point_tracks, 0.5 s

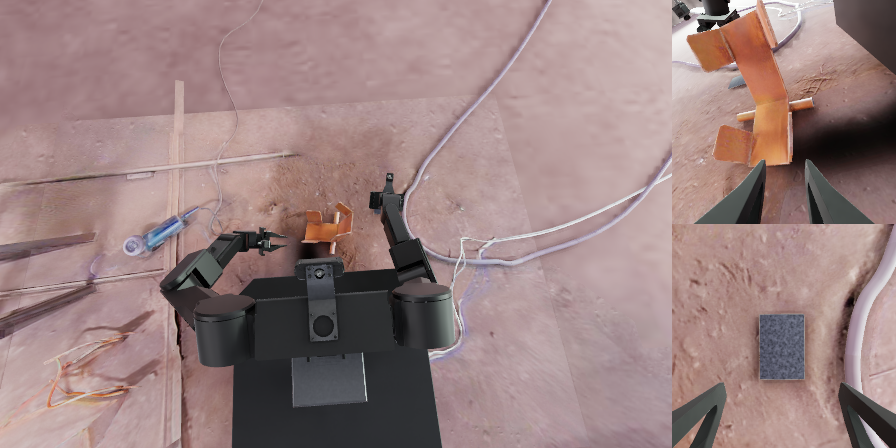R 198 -93 1426, 4 -9 100, 100 9 -3, 83. L -198 66 1351, 93 2 37, -4 100 5, 29. Camera 1425, -1 -33 -94
0: (388.3, 201.7, 1.306)
1: (372.3, 199.9, 1.427)
2: (397.9, 202.1, 1.424)
10: (252.1, 241.1, 1.307)
11: (283.8, 247.5, 1.353)
12: (284.3, 234.8, 1.350)

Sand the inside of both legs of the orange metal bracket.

done
